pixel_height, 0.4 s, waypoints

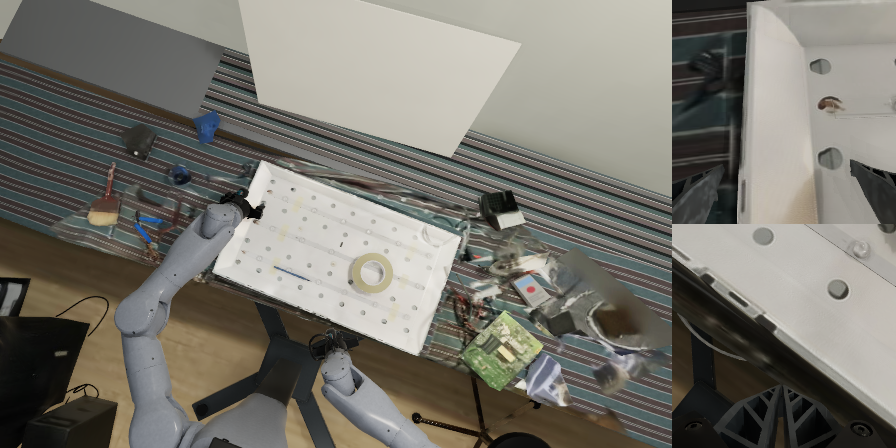R -7 1374 -170, -3 92 40, 97 -7 25, 0. L -292 1375 263, 18 88 44, 93 0 -37, 78. Camera 1415, 0 99 13, 100 0 0

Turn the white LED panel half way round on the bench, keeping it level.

R335331032500500500500 L252202030500500500500
